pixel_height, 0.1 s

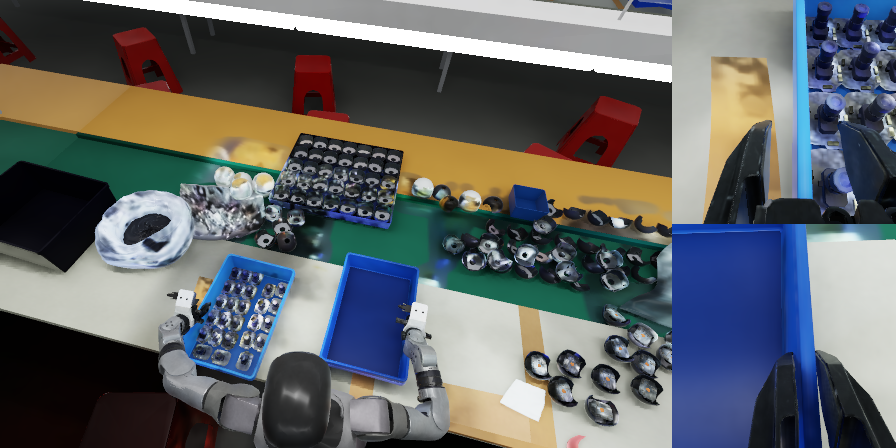R 278 1042 446, 18 64 75, 97 0 -24, 11. L -400 1050 490, 22 56 80, 97 -2 -25, 38. Camera 1120, 3 79 62, 100 -3 0

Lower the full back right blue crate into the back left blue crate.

R412317078500500500489 L203304064500500501501
